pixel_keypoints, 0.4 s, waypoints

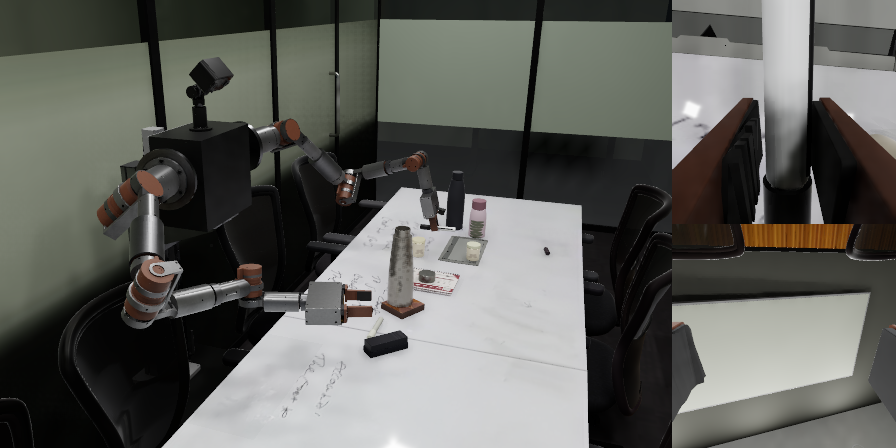R 75 193 1491, 100 1 -3, 4 -35 94, 72. L 393 11 2439, 24 93 28, -28 34 -90, 20. Camera 943, 0 -94 -34

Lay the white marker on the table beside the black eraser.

R482617502531632502530605502 L576470450580517453583513445
